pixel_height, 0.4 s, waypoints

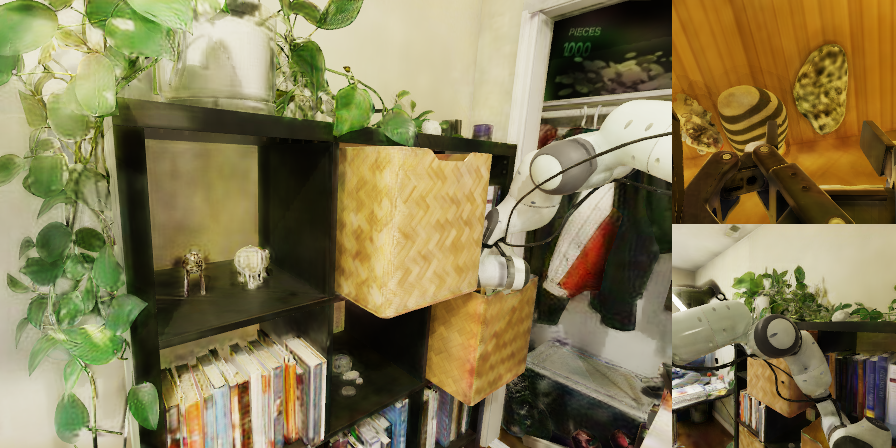R 514 572 965, -1 99 -11, 92 5 40, 62. Camera 646, 1 18 98, 100 -3 0

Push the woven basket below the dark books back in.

R481336120505492511499
